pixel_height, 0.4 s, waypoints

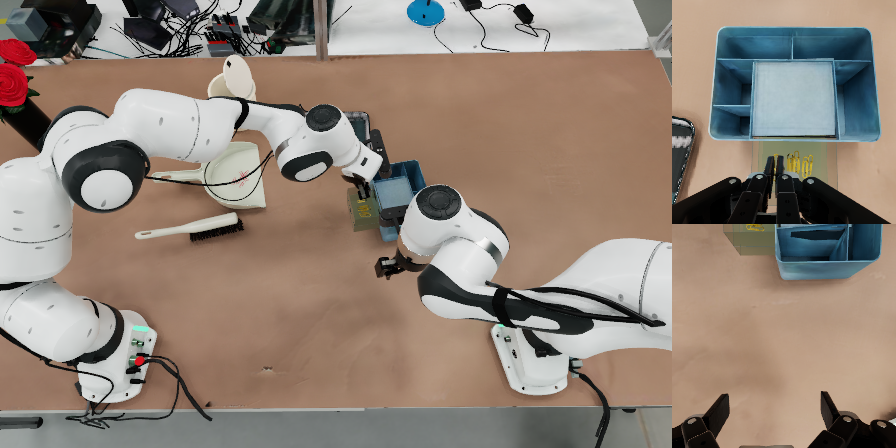R 162 955 308, 1 100 0, 98 -1 20, 88. L 81 1019 566, 30 95 6, 20 0 -98, 7. Camera 1141, 0 91 41, 100 0 0

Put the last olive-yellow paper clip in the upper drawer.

R406272186500500500501 L365193102500500500493
